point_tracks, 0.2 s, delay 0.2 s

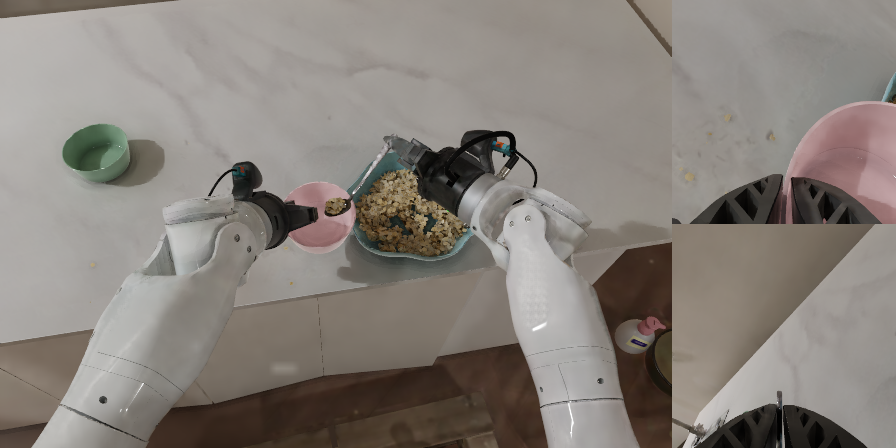R 82 -121 740, -65 -54 53, 50 22 84, 2. L -77 -17 780, 24 -17 96, 96 -11 -26, 4. Camera 747, 0 -54 -84
0: (455.5, 182.4, 0.677)
1: (388.7, 139.1, 0.731)
2: (394.7, 144.4, 0.750)
10: (256.0, 226.5, 0.665)
11: (293.4, 212.2, 0.777)
12: (279.0, 214.1, 0.783)

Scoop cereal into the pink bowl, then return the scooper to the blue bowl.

0: (441.4, 164.7, 0.657)
1: (370.6, 131.5, 0.718)
2: (378.9, 133.1, 0.733)
10: (255.9, 226.7, 0.665)
11: (292.1, 212.5, 0.777)
12: (280.0, 214.0, 0.782)
